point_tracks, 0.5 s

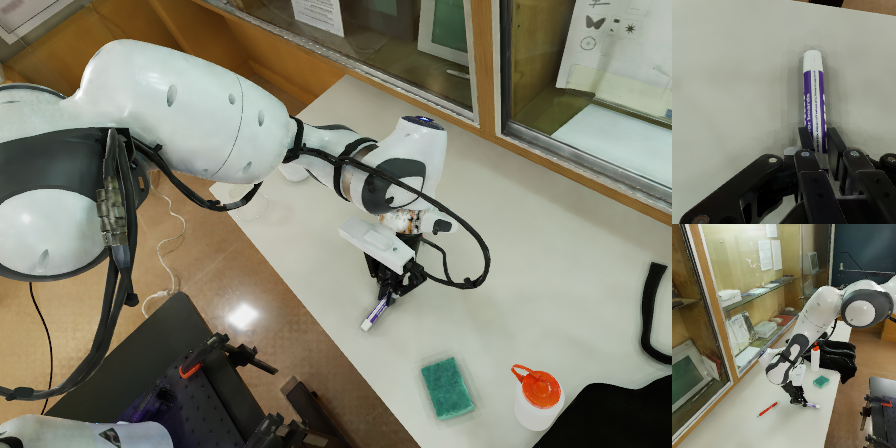R 100 141 760, -9 86 50, -69 -42 59, 16. Camera 714, -33 -54 -78
0: (397.9, 245.2, 0.700)
1: (394.4, 301.5, 0.750)
2: (380.2, 291.9, 0.771)

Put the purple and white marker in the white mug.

0: (392.1, 231.5, 0.664)
1: (385.2, 289.4, 0.718)
2: (377.0, 283.8, 0.730)
